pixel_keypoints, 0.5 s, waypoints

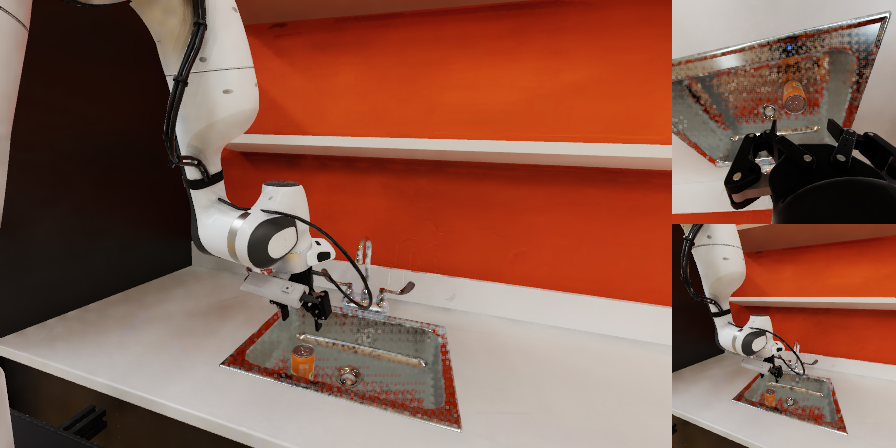R -80 236 681, 5 91 40, -90 -13 42, 88. Camera 414, 6 -98 -17

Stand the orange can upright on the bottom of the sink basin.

R460584492485658491447639492
